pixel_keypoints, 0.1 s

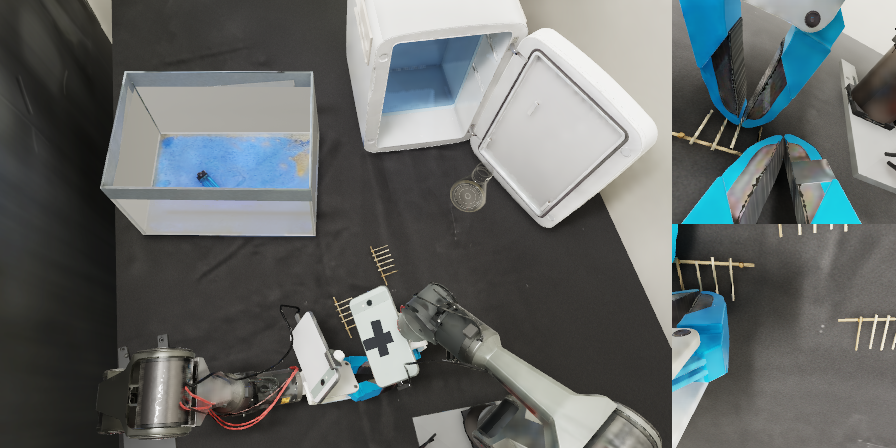R 134 247 928, -6 37 93, -28 -90 35, 1. L 113 291 906, 90 -1 44, 34 65 -68, 0. Camera 968, 1 -36 -93

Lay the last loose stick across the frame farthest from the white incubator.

R579675498567694499565683497 L503737500
